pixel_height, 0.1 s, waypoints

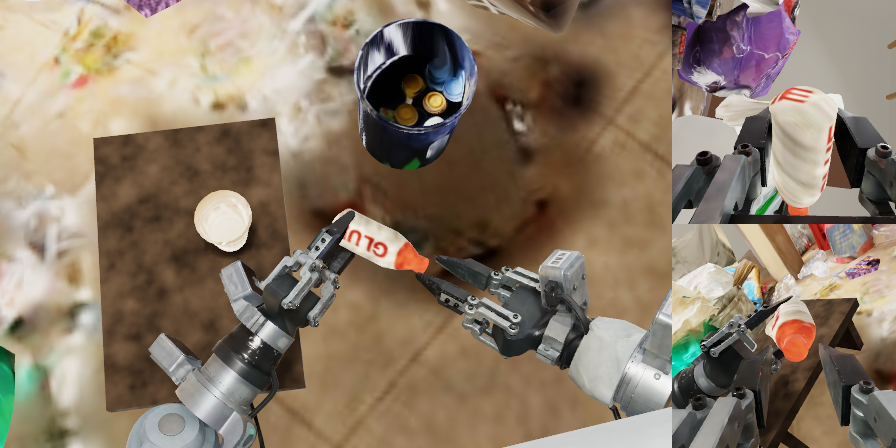R 98 861 216, -80 30 52, 60 47 65, 33. L 17 895 272, 62 -15 77, -32 -94 7, 35. Camera 1175, 0 96 29, 100 0 0

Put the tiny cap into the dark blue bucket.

R425267309500500500499 L353226280500500500465
